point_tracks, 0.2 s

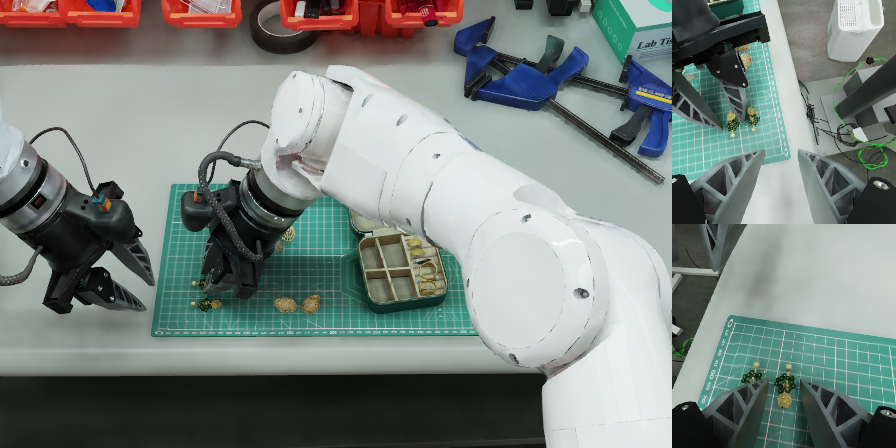R -146 65 971, -51 56 65, -15 -80 58, 25. L -212 74 884, 46 59 66, -22 80 -56, 26. Camera 850, 0 -57 -82
0: (258.4, 221.3, 0.894)
1: (213.6, 294.7, 0.958)
2: (211.2, 263.0, 0.984)
10: (63.2, 226.6, 0.804)
11: (131.1, 310.6, 0.871)
12: (146.1, 274.7, 0.897)

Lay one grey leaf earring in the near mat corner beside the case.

0: (254.8, 213.9, 0.874)
1: (209.7, 286.0, 0.943)
2: (211.1, 254.2, 0.969)
10: (63.2, 226.7, 0.804)
11: (131.2, 310.2, 0.872)
12: (145.7, 275.4, 0.897)
